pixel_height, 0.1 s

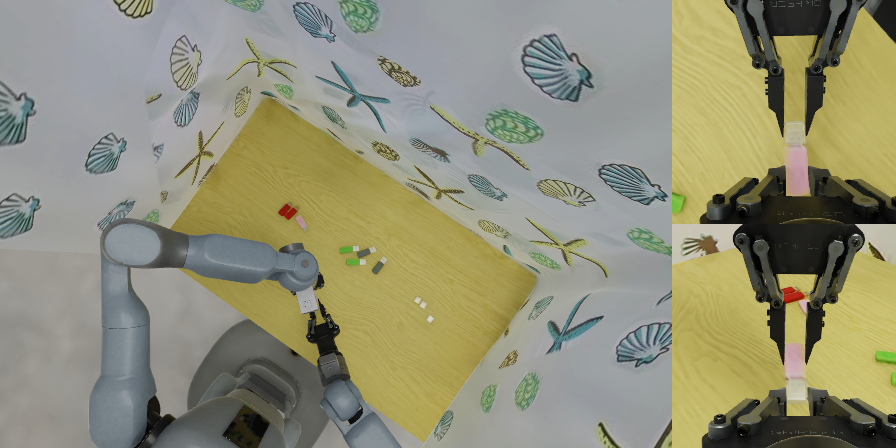R -63 1373 -81, -25 58 78, 95 0 30, 18. L -75 1365 -43, 5 98 -17, -96 0 -27, 19. Camera 1451, 0 99 11, 100 0 0

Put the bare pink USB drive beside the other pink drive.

R317308075500500500482 L310287087500500500481
